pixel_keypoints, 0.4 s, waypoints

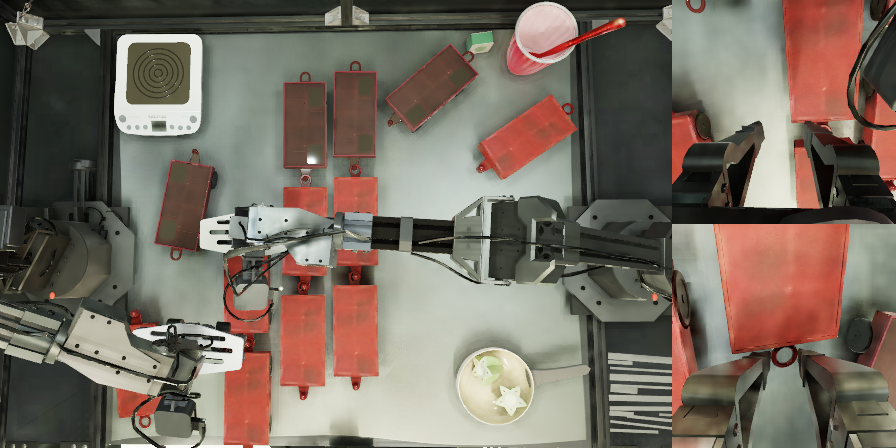R -152 16 817, -27 8 96, -96 -1 -27, 19. L -195 164 747, 1 7 100, 100 6 -2, 33. Camera 850, -3 -7 -100

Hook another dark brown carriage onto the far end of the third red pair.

R419507500417514497406514503 L279557515343563504310554517
